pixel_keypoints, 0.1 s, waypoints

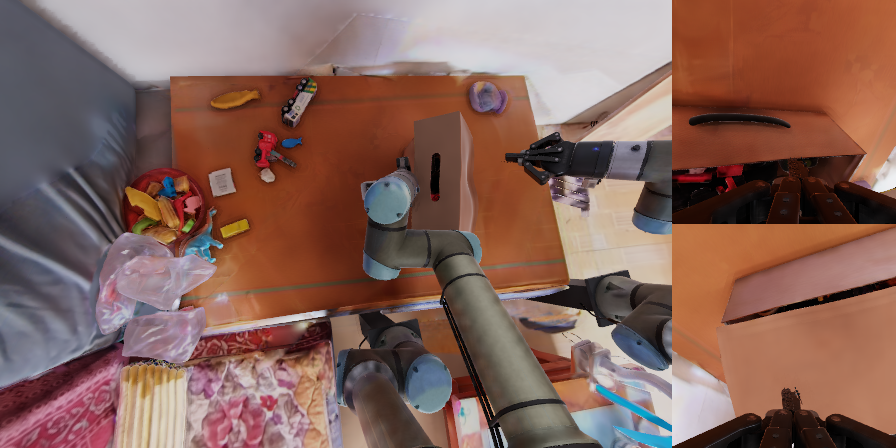R 432 -163 656, -71 -19 68, -40 90 -16, 0. L 197 -123 726, 36 -29 89, -16 -96 -24, 0. Camera 849, 10 -13 -99

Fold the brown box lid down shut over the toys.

R731411535671403530668413530 L559448541567429531568444533
